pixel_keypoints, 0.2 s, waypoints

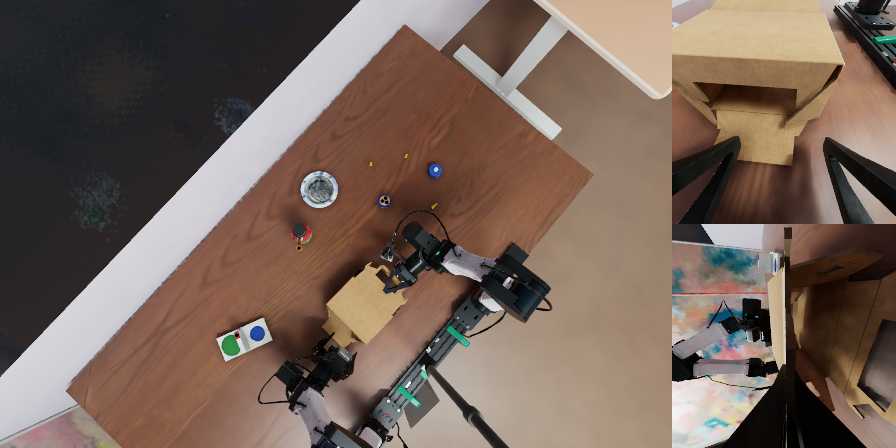R 150 188 1235, -71 67 20, 21 -7 97, 3. L 20 364 1272, 56 -55 62, 76 65 -10, 83. Camera 1345, -1 -13 -99

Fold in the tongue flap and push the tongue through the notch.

R582556501551597504551596497 L478724504515698505488661504
